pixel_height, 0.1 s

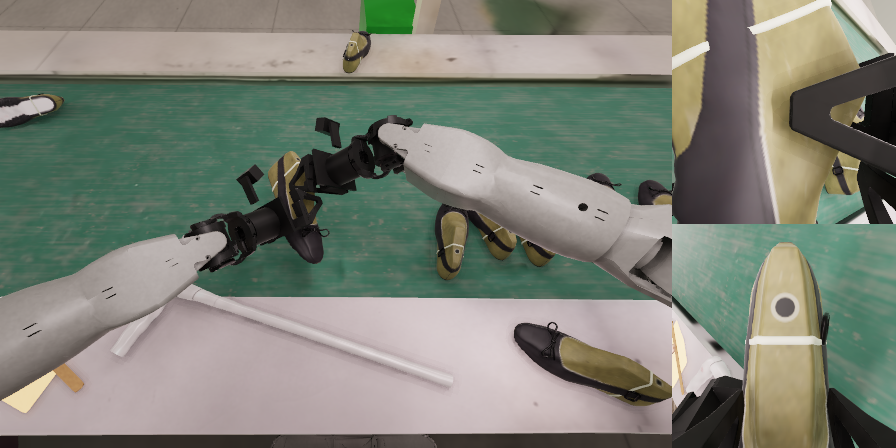R -61 516 430, -72 67 14, 67 64 38, 52. L -64 541 389, 59 47 66, 70 -71 -13, 90. Base. Head 0 57. Camera 679, 1 84 55, 100 -1 0

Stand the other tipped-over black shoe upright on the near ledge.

R302187166499499502459 L298212146499500500501 B500500500
